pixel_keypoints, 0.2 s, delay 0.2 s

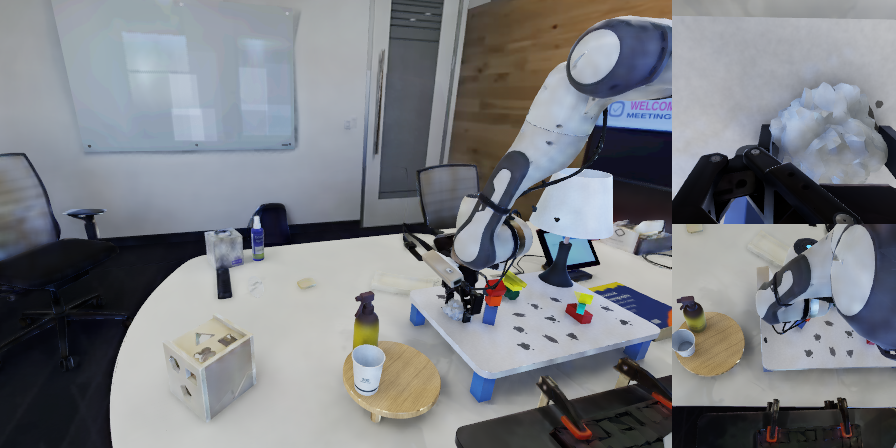R 336 245 973, -3 91 40, -29 -40 87, 77. Camera 662, 3 -94 -34

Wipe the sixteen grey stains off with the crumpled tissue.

R622575517620639532609621496
